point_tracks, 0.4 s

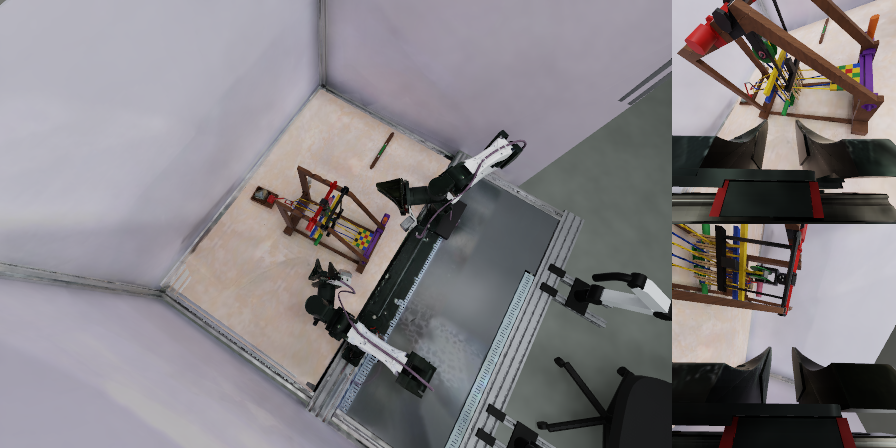R 146 -113 1040, -97 9 23, -24 -19 -95, 31. L -39 136 1108, 9 -90 43, 88 28 39, 42. Camera 1298, 1 -28 -96
0: (419.0, 185.1, 1.012)
1: (381.8, 191.6, 1.064)
2: (380.1, 186.9, 1.016)
10: (320.9, 297.8, 1.056)
11: (332.6, 265.2, 1.120)
12: (316.6, 261.1, 1.096)

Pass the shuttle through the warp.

0: (427.6, 177.4, 1.028)
1: (393.1, 183.6, 1.102)
2: (388.8, 178.7, 1.055)
10: (321.3, 297.5, 1.055)
11: (333.2, 264.7, 1.117)
12: (315.9, 261.7, 1.103)
